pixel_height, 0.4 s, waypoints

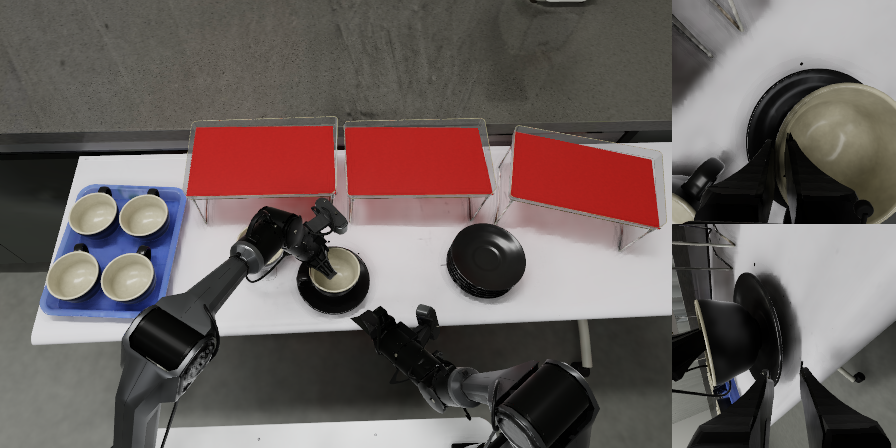R 94 889 270, -51 53 68, 32 85 -43, 21. L -8 858 399, 31 93 20, 63 -5 -77, 7. Camera 936, 3 88 48, 100 -3 0

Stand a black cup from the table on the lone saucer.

R368320046500500500501 L318256068498500501515
